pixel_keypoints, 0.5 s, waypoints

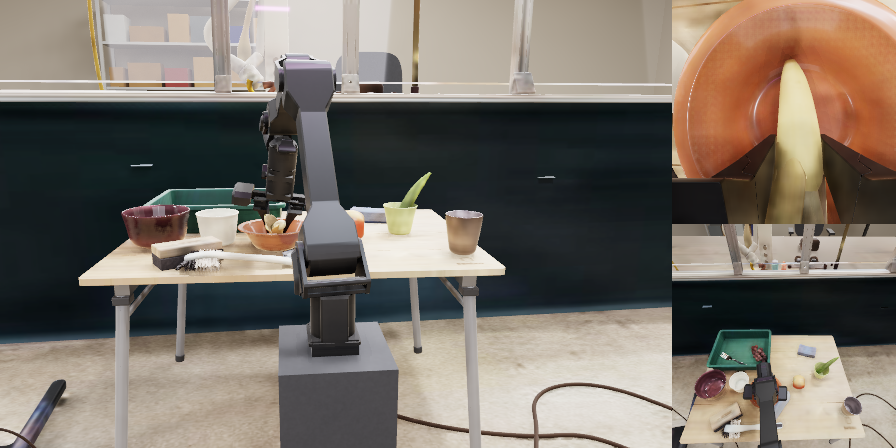R -129 10 1113, -13 87 47, 99 11 8, 27. Camera 297, 0 -98 -22

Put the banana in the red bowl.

R445432500425506499456511501
